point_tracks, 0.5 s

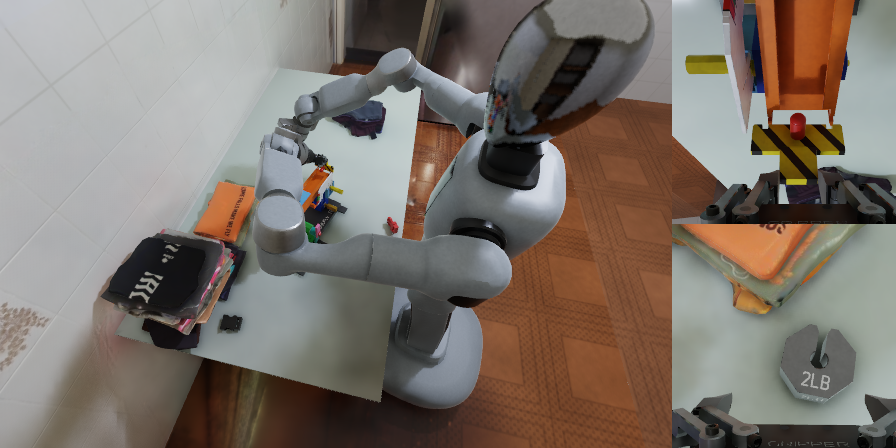R -228 -226 1321, -43 64 64, -42 -77 48, 99. L -47 -229 1112, 35 -10 93, -87 -40 29, 30. Camera 1041, 0 -57 -82
0: (291.8, 148.1, 1.244)
1: (287.0, 180.4, 1.293)
2: (277.6, 161.2, 1.350)
10: (308.2, 156.4, 1.001)
11: (316.9, 157.4, 1.119)
12: (328.9, 162.1, 1.105)

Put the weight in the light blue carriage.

0: (292.8, 150.0, 1.263)
1: (285.0, 181.3, 1.308)
2: (279.4, 161.7, 1.372)
10: (307.7, 156.2, 1.000)
11: (320.0, 158.6, 1.115)
12: (324.9, 160.5, 1.109)
